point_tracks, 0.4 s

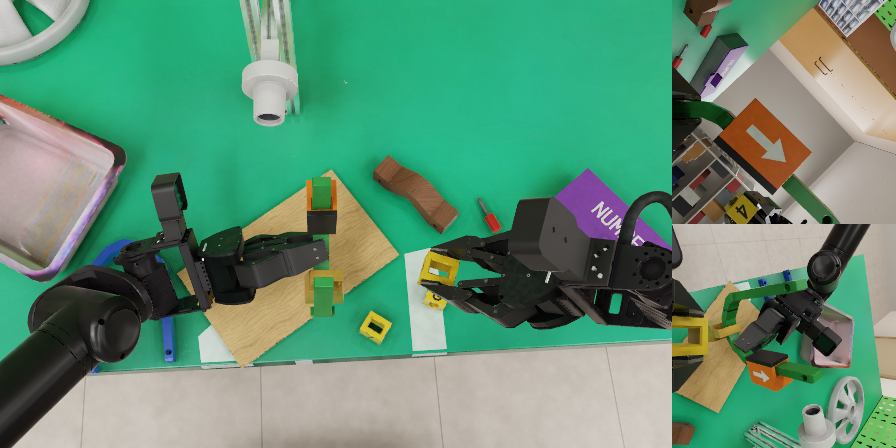R 110 49 711, -74 -3 67, 30 -90 30, 30. L -24 30 855, 97 -22 -6, 4 42 -91, 12. Camera 978, 0 -33 -94
0: (552.9, 281.0, 0.631)
1: (435.8, 294.2, 0.704)
2: (448.1, 249.6, 0.719)
10: (223.9, 268.9, 0.863)
11: (317.0, 253.7, 0.840)
12: (316.8, 242.1, 0.869)

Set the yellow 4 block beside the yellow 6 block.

0: (557.5, 303.7, 0.692)
1: (451.7, 303.2, 0.769)
2: (461.7, 274.2, 0.780)
10: (223.9, 268.9, 0.863)
11: (317.0, 251.4, 0.846)
12: (316.8, 244.2, 0.864)
